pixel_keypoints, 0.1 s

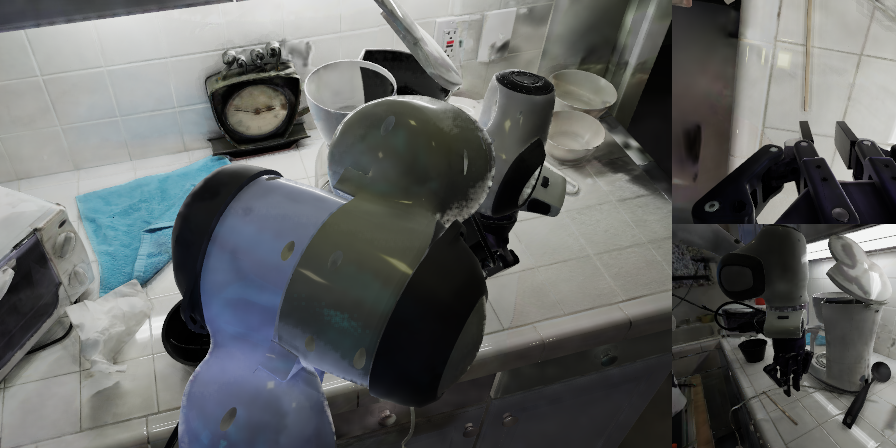R 216 69 1027, -1 69 72, -42 -66 62, 26. Camera 908, 0 -68 -73

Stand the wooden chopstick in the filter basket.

R640518523636611521620577523
